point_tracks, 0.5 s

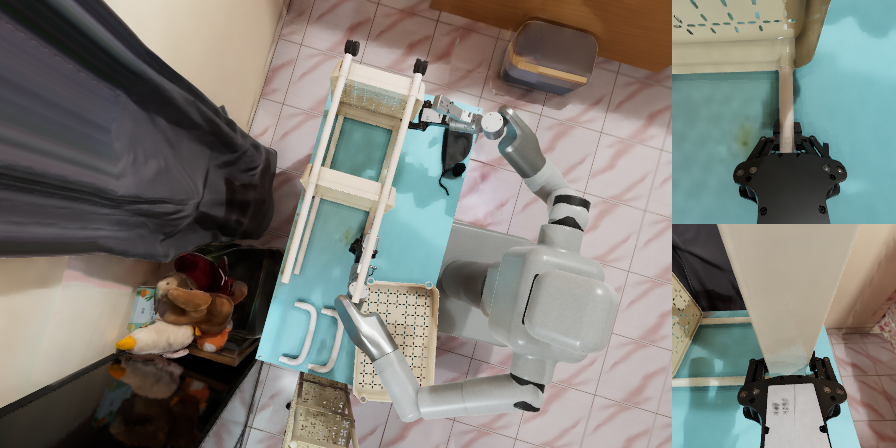R 220 -337 1499, -89 -24 39, 28 -96 5, 48. L 96 50 1625, 16 -66 74, 96 27 4, 18. Camera 1648, -1 -5 -100
0: (447.1, 119.3, 1.453)
1: (405.5, 123.7, 1.497)
2: (411.5, 102.6, 1.500)
10: (360.7, 265.5, 1.537)
11: (370.6, 240.8, 1.626)
12: (359.6, 237.7, 1.625)

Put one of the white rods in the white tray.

0: (446.9, 119.7, 1.452)
1: (407.2, 117.4, 1.498)
2: (409.3, 109.9, 1.499)
10: (356.5, 283.1, 1.514)
11: (365.0, 256.7, 1.603)
12: (357.6, 254.6, 1.602)
